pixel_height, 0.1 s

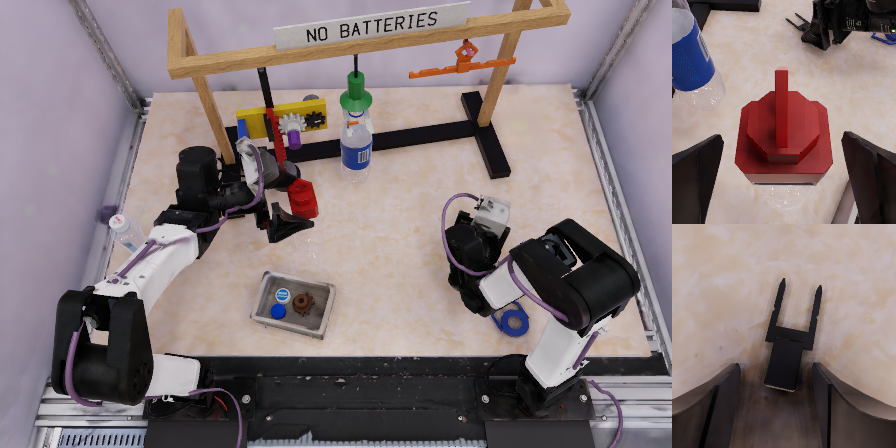R 269 942 495, 38 36 85, 91 0 -41, 52. L -91 755 471, 95 18 24, 25 0 -97, 87. Camera 960, -3 87 49, 100 4 0

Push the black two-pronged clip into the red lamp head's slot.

R481234019501518499501 L302201204500500500500
